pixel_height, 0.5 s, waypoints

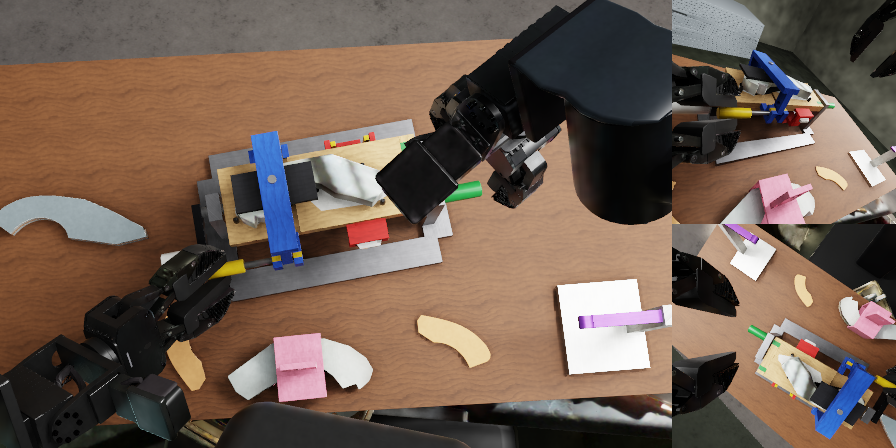R 140 804 227, -1 100 1, -64 -1 77, 48. L -132 921 132, 61 52 60, 14 67 -73, 15. Camera 1266, 0 98 20, 100 0 0

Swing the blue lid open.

R370205424524423478501 L218272345500500500495
